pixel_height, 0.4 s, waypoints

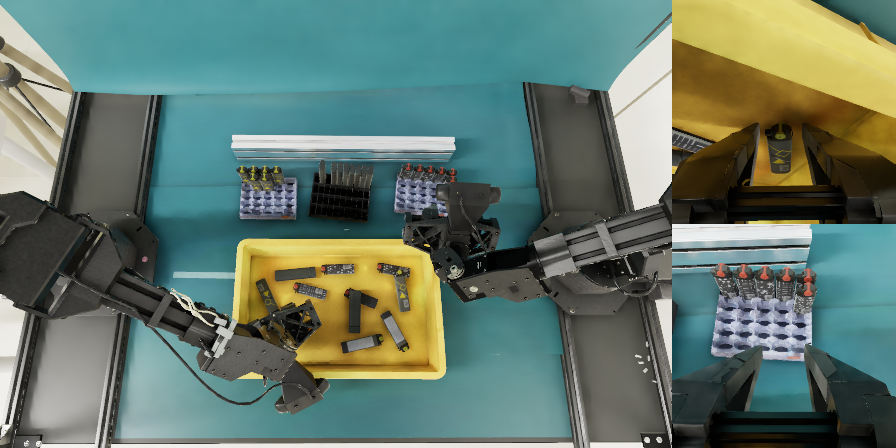R 206 702 241, 8 65 76, 100 -4 -8, 31. L -104 791 50, -15 94 31, -90 0 -44, 32. Camera 806, 1 96 29, 100 -1 0

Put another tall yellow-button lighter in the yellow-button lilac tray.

R440220113490499502501 L276317012500499500501
